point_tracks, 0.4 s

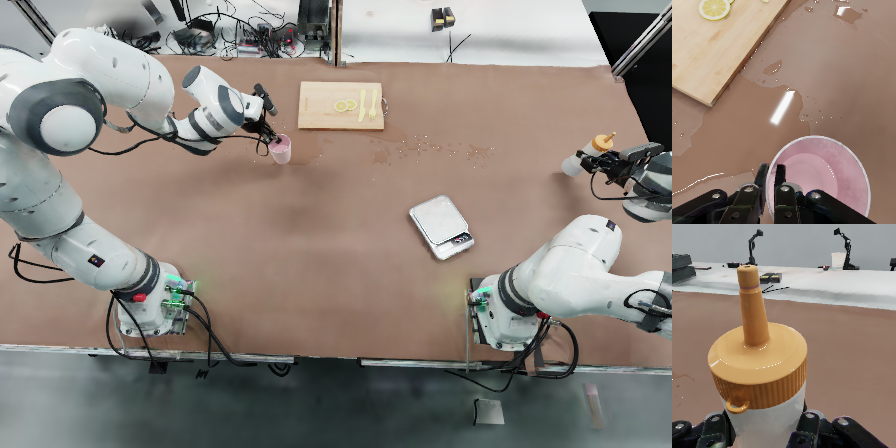R 828 -236 1099, -28 -60 75, 95 -28 14, 43. L -200 -285 1119, 44 22 87, 46 78 -43, 7. Camera 1026, 2 -41 -91
0: (619.7, 170.0, 1.010)
1: (578.2, 154.9, 1.095)
2: (594.4, 150.2, 1.103)
10: (253.1, 122.3, 1.015)
11: (278.2, 142.1, 1.113)
12: (275.1, 136.8, 1.125)

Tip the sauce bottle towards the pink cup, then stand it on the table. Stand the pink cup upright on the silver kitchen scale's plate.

0: (620.8, 171.2, 0.998)
1: (583.1, 155.6, 1.088)
2: (588.9, 153.8, 1.091)
10: (249.3, 122.7, 0.998)
11: (274.4, 142.8, 1.098)
12: (272.1, 138.8, 1.107)
